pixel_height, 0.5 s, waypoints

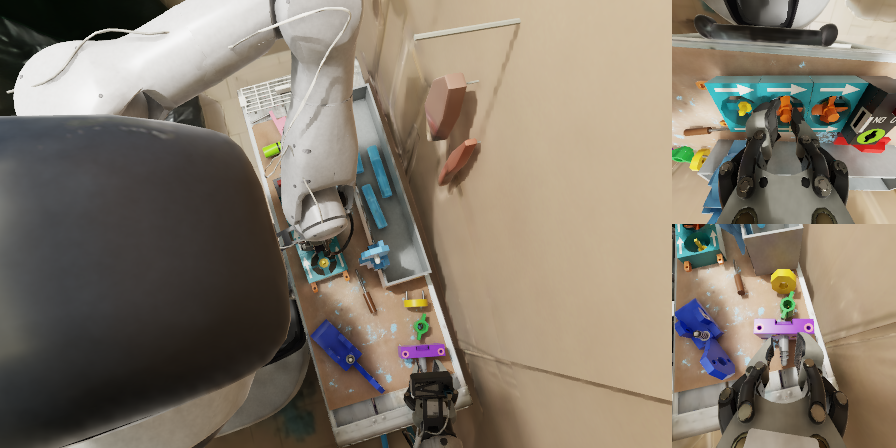R 174 1002 -91, -4 57 82, 100 -2 6, 29. L -49 1017 172, -8 100 -3, -36 0 93, 13. Camera 1056, 0 98 19, 100 0 0

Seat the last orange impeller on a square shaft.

R426367055500500500501 L313233041500501500515
